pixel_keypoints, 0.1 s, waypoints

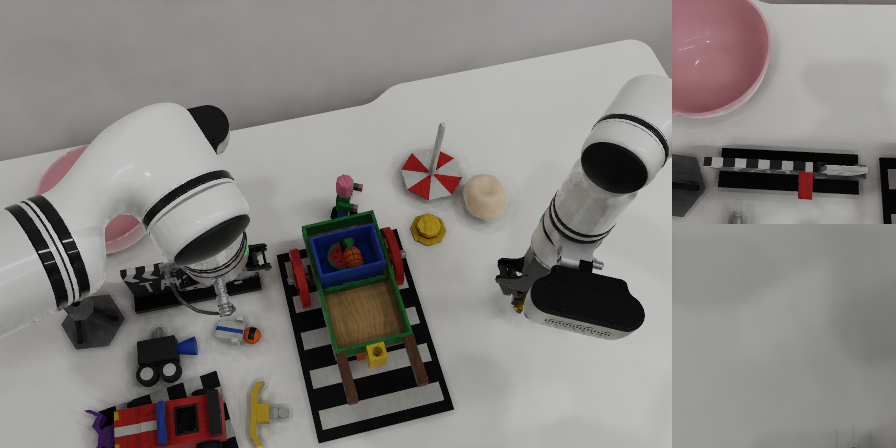R 222 85 813, -1 46 89, -98 -20 9, 12. L -112 53 716, -7 22 97, 97 -23 12, 11. Camera 804, 0 -46 -89

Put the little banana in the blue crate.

R700525466676590474659585471 L381545500407570500378581500
